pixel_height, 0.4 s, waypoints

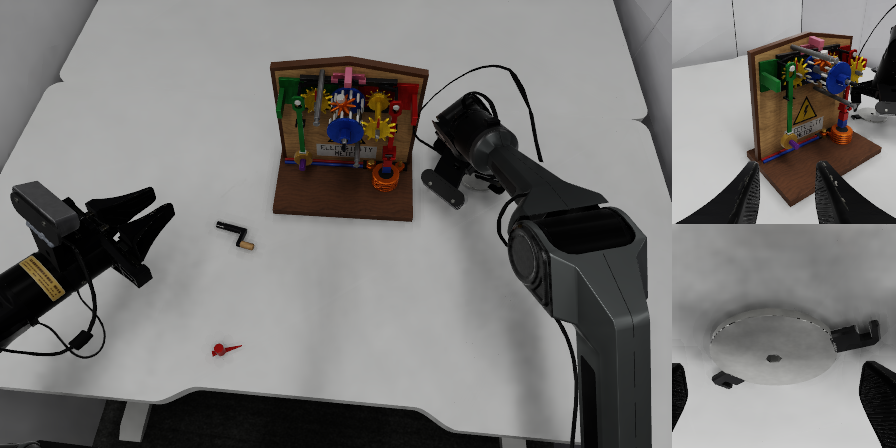R 246 670 503, 37 87 33, -68 1 73, 91. L -216 482 304, 63 17 76, 77 0 -63, 28. Camera 702, 0 87 50, 100 0 0

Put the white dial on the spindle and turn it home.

R482169015502499500501 L154206220500500500501
